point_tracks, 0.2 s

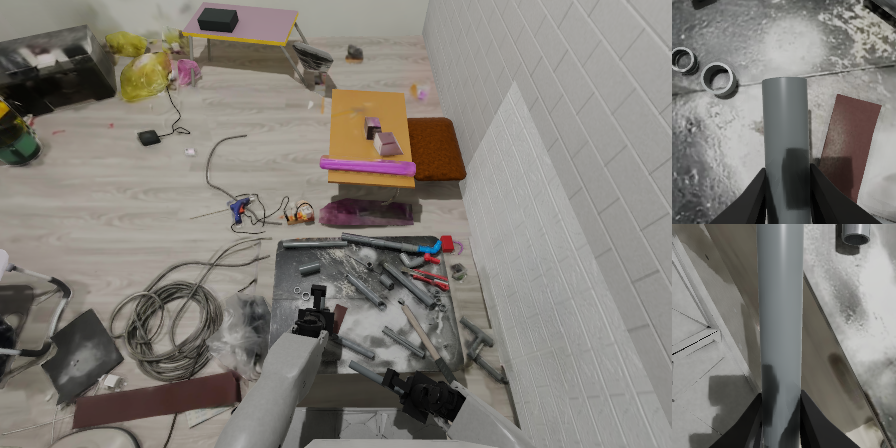R 186 460 902, -28 36 89, 45 -77 45, 21. L -51 282 1019, 7 6 100, 99 9 -8, 25. Base. Camera 1083, 0 -50 -86
0: (427.7, 398.3, 0.795)
1: (401.7, 401.0, 0.893)
2: (407.1, 385.9, 0.911)
10: (313.9, 325.4, 0.899)
11: (326.6, 316.7, 1.017)
12: (312.0, 315.0, 1.020)
base: (0.000, 0.000, 0.000)

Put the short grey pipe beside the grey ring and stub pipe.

0: (427.8, 398.3, 0.795)
1: (403.1, 397.1, 0.897)
2: (405.7, 389.7, 0.906)
10: (312.8, 327.9, 0.892)
11: (321.4, 317.9, 1.011)
12: (314.9, 317.2, 1.012)
